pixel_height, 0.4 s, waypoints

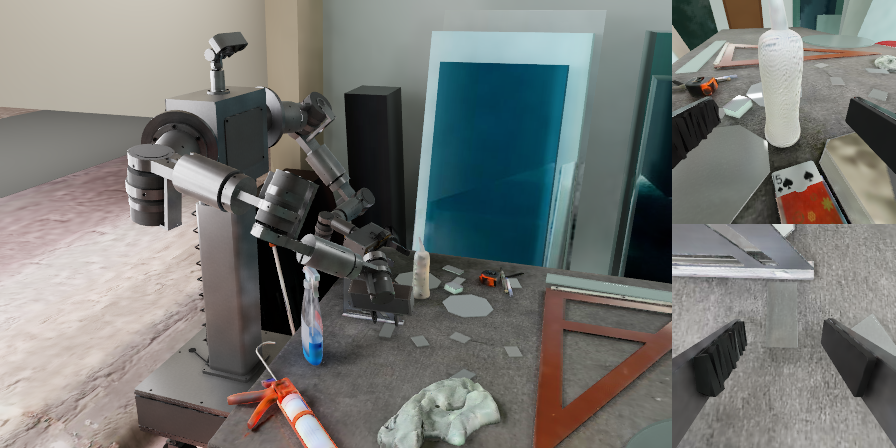R 141 840 1514, 16 84 52, 96 0 -28, 55. L 203 779 1820, 79 26 -55, -57 1 -82, 95. Camera 896, 0 34 94, 100 0 0

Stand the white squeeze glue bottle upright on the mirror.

R386320056500500500501 L422270094500500501481
